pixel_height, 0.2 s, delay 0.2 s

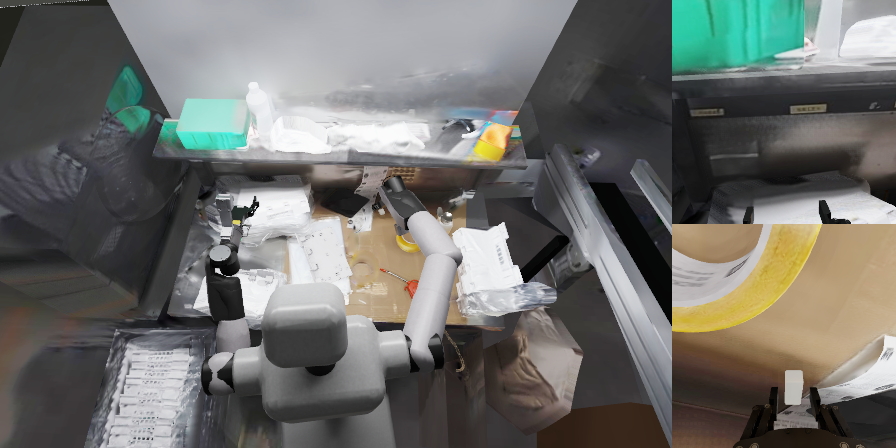R 148 1314 800, -13 94 32, -93 0 -36, 33. L -335 1081 693, 3 27 96, 100 2 -4, 70. Camera 1337, -2 88 48, 100 2 0

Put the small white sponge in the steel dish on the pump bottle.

R381208019500500500499
